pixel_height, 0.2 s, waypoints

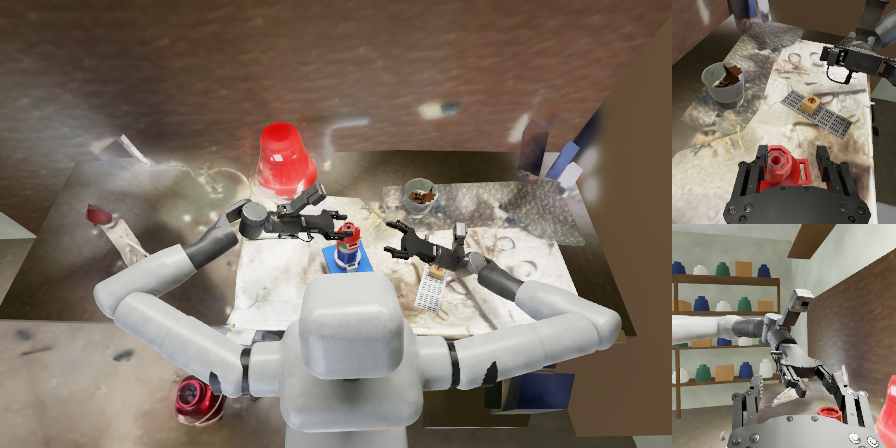R 135 818 457, -90 -42 14, 16 0 99, 68. L 20 856 514, 89 41 19, 24 -7 -97, 50. Camera 1135, -1 86 52, 100 1 0

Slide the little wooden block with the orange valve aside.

R390236318500500500501 L346226288498505483476
